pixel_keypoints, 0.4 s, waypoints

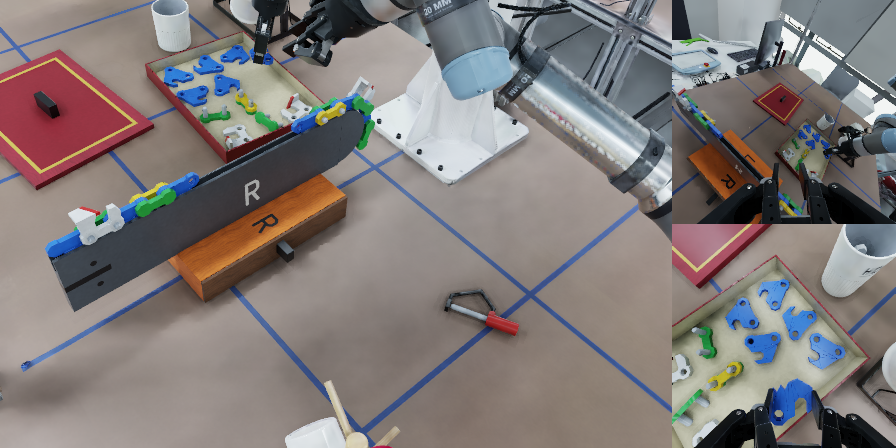R -169 -383 1441, -24 64 73, 5 -75 66, 53. L -58 -264 927, -62 11 78, 23 -92 32, 30. Camera 904, 7 -66 -75

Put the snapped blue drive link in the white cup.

R439185465434272464430261447 L511181499463204500456250502
